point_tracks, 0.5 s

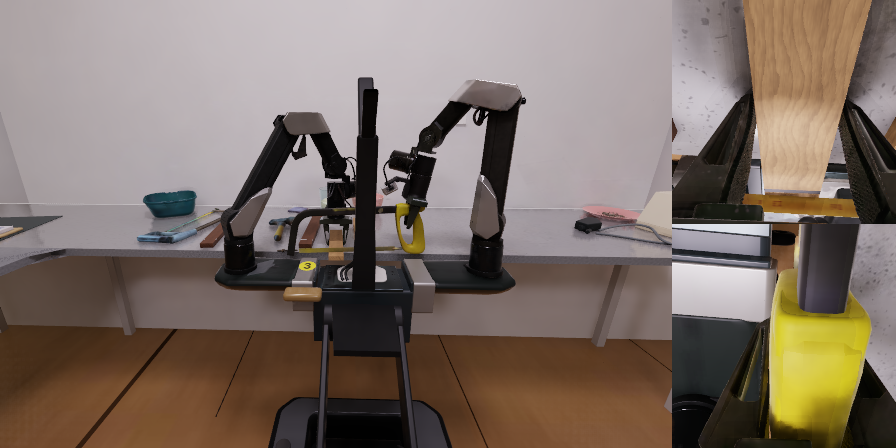R 214 -5 920, -20 94 29, -2 -30 96, 25. L 0 56 1034, 1 97 24, 100 -1 0, 45. Camera 389, 0 -95 -31
0: (419.2, 182.7, 0.885)
1: (409.9, 224.4, 0.898)
2: (406.3, 220.0, 0.941)
10: (335.8, 205.3, 1.004)
11: (345.8, 240.6, 1.034)
12: (326.4, 240.8, 1.034)

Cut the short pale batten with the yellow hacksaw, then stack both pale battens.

0: (418.0, 180.8, 0.884)
1: (407.2, 222.0, 0.902)
2: (404.5, 218.2, 0.938)
10: (335.8, 205.3, 1.004)
11: (339.1, 240.7, 1.034)
12: (333.1, 240.7, 1.034)
